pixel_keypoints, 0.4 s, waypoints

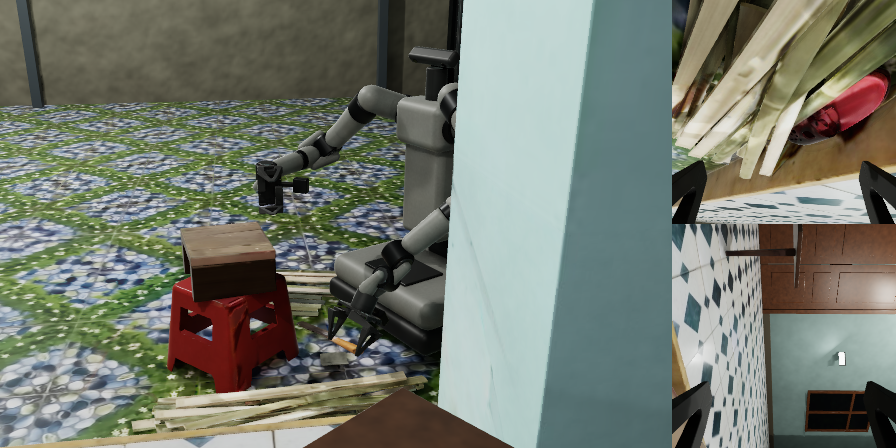R -169 -72 1778, 16 35 -92, 1 -94 -35, 88. L 22 291 1635, -43 90 -1, 71 32 -63, 89. Camera 1032, 0 -94 -34

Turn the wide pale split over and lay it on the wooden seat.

R434440500437490501436428499 L532652512518730514505702528
